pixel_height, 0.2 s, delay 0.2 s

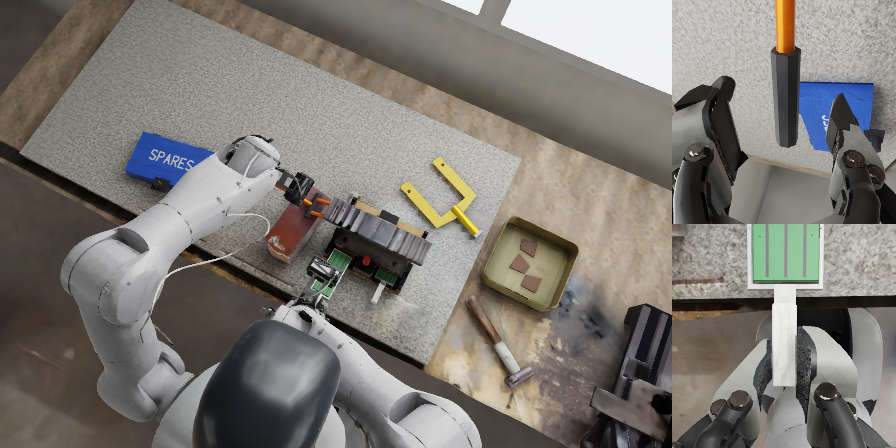R -55 1156 163, 8 93 36, 87 11 -48, 15. L -180 1095 462, -8 93 36, -51 27 -82, 54. Camera 1262, 0 96 29, 100 0 0

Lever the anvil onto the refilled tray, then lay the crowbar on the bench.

R313306106500500500485 L259173131501499500486
